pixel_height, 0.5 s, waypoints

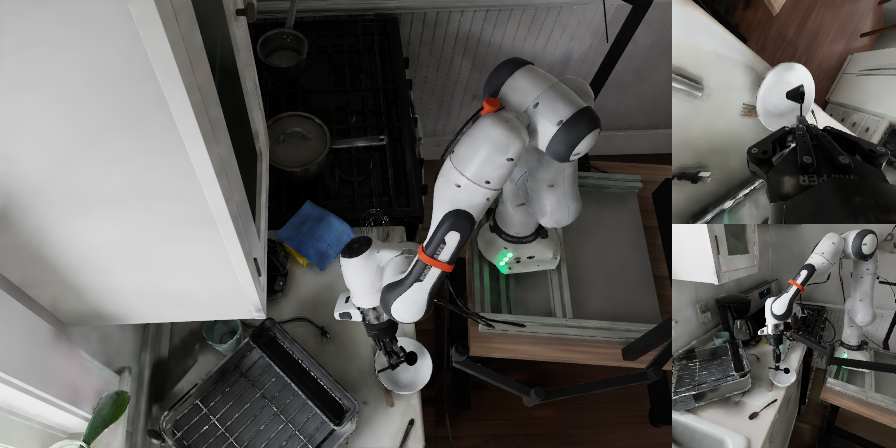R 127 1336 352, 26 85 -46, 49 -53 -69, 2. Camera 1418, 0 88 47, 100 0 0

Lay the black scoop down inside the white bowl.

R398362088493501504498
